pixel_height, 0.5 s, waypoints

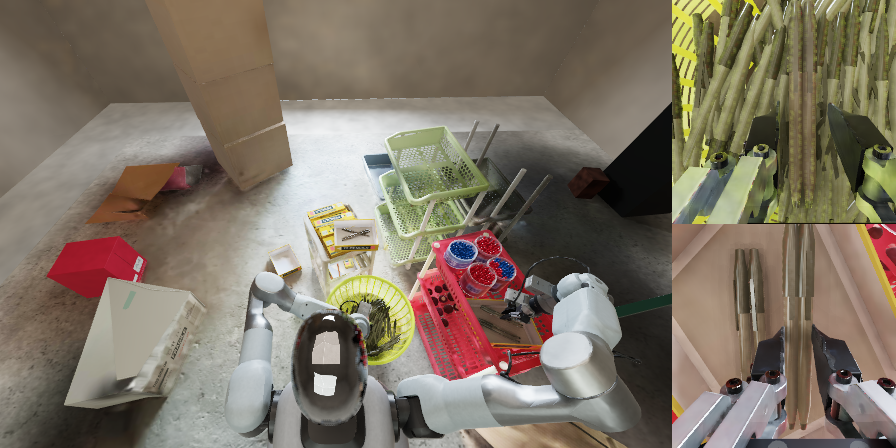R 588 945 335, -19 97 13, 52 -1 85, 17. L 108 1225 410, 16 92 36, 92 0 -40, 29. Camera 1556, -1 77 63, 100 2 0

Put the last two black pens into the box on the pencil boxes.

R501317601500500500483 L363322323500500500501
